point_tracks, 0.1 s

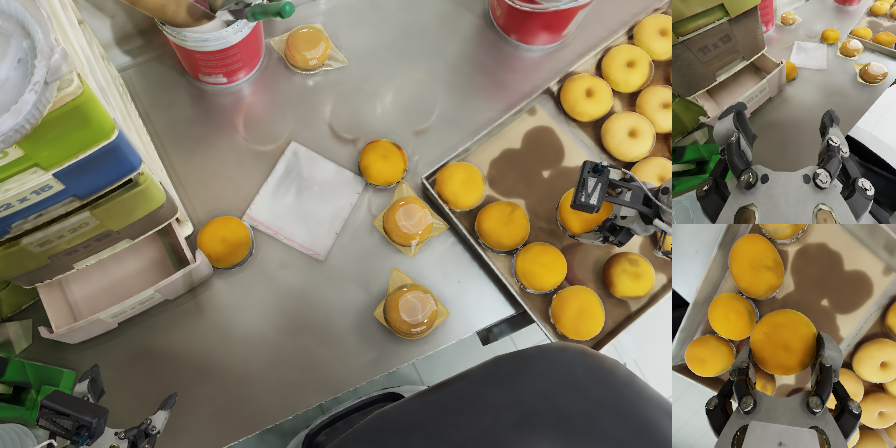R 396 -16 973, -46 7 88, 33 -91 24, 79. L -259 208 797, 27 -73 63, 95 29 -8, 91. Camera 1001, 0 -28 -96
0: (656.2, 206.7, 0.867)
1: (578.8, 242.8, 0.960)
2: (593.3, 185.7, 0.985)
10: (87.3, 476.0, 0.721)
11: (176.2, 398.2, 0.792)
12: (96.8, 371.6, 0.801)

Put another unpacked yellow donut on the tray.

0: (669.4, 215.9, 0.874)
1: (591.3, 250.5, 0.967)
2: (604.7, 194.4, 0.991)
10: (87.4, 476.0, 0.721)
11: (176.3, 398.2, 0.792)
12: (96.8, 371.6, 0.801)
